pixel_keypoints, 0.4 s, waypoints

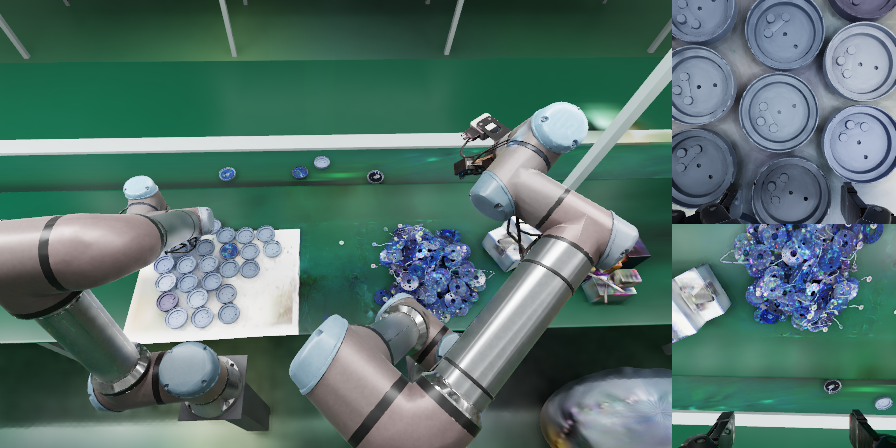R 338 -120 849, 0 8 100, -100 4 0, 88. L -522 79 1202, -2 56 83, -94 28 -21, 78. Camera 1062, 1 -56 -83

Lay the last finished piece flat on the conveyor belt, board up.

L329501486326538486360524488
